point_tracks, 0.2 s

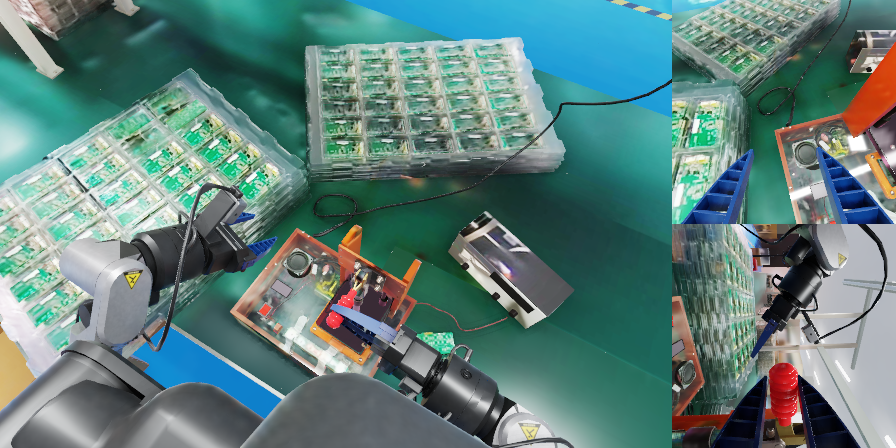R 7 134 619, -83 -49 26, 0 -47 -88, 28. L -142 12 756, 59 -20 79, 68 64 -35, 62. Camera 917, 0 -47 -88
0: (410.6, 357.4, 0.588)
1: (340.7, 316.5, 0.640)
2: (341.1, 307.7, 0.598)
10: (205.0, 245.9, 0.662)
11: (273.2, 245.0, 0.742)
12: (245.8, 216.4, 0.770)

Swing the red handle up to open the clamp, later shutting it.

0: (410.6, 357.4, 0.588)
1: (340.8, 314.1, 0.628)
2: (341.0, 310.4, 0.610)
10: (205.0, 245.9, 0.662)
11: (272.6, 244.3, 0.742)
12: (246.4, 217.0, 0.770)
